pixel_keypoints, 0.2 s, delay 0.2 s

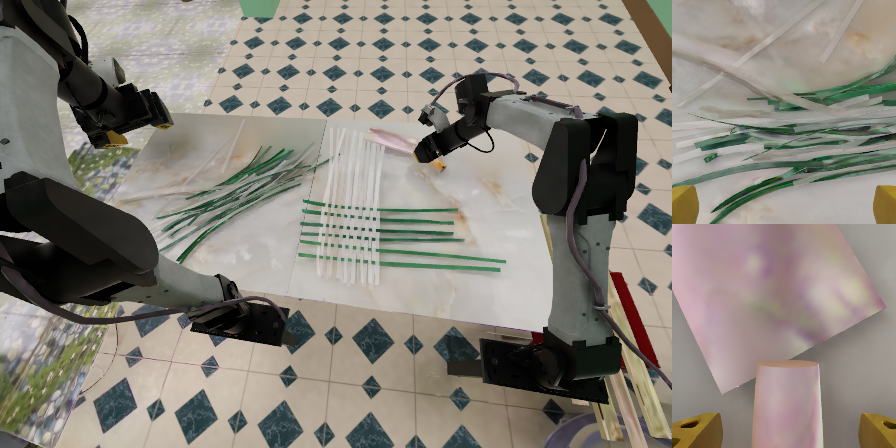R 257 -208 771, -40 14 91, 77 -47 42, 55. L -370 -177 508, -12 8 99, 90 -41 14, 70. Camera 619, -7 -48 -88

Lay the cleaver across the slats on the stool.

R622365500585396512591390488 L258309500330350499285373501
